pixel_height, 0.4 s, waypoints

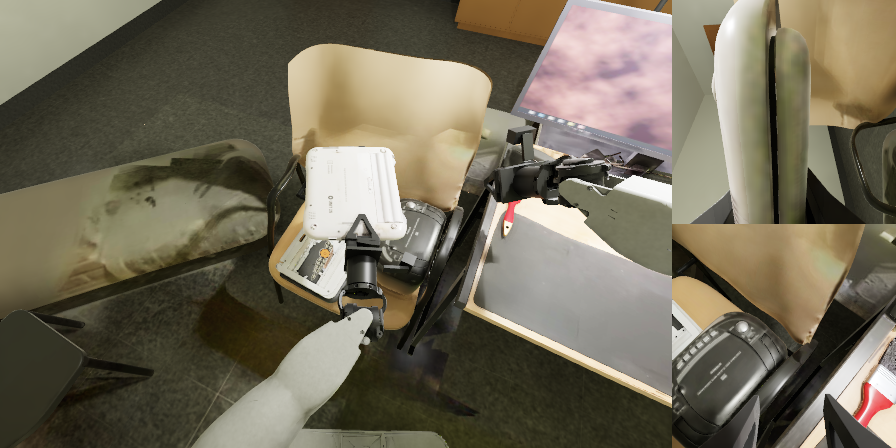R 344 559 472, -17 74 66, 97 0 24, 40. L 48 585 381, 5 -1 100, -5 100 1, 30. Base. Camera 686, -1 84 54, 100 1 0

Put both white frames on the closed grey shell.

R497181127500500500501 L362223102500500500470 B486486477
